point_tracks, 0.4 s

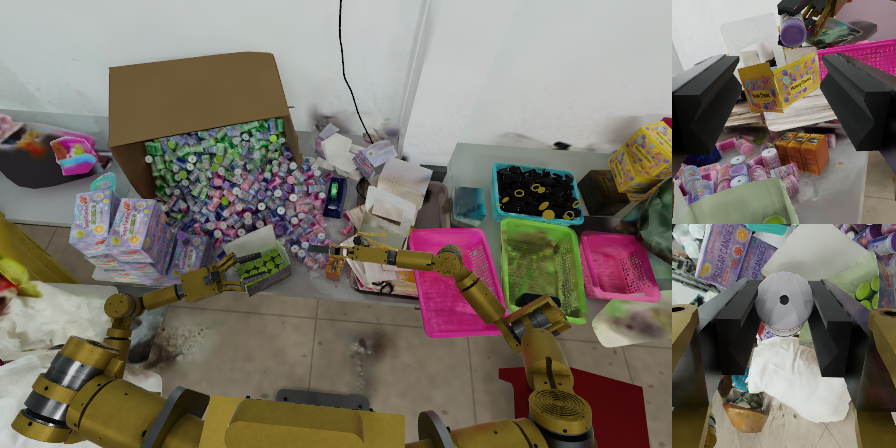R -59 74 1097, -92 -8 37, 36 14 92, 26. L -225 121 1102, 94 -31 12, 33 90 -28, 47. Camera 1243, 2 -49 -87
0: (354.5, 253.4, 1.052)
1: (312.9, 248.4, 1.075)
2: (319.3, 249.6, 1.118)
10: (220.6, 277.9, 1.088)
11: (263.4, 275.3, 1.093)
12: (257.3, 254.4, 1.111)

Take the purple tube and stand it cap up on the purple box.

0: (354.6, 253.8, 1.055)
1: (315.1, 249.1, 1.091)
2: (317.9, 249.7, 1.109)
10: (252.0, 270.6, 1.089)
11: (294.5, 268.2, 1.090)
12: (287.8, 246.8, 1.109)
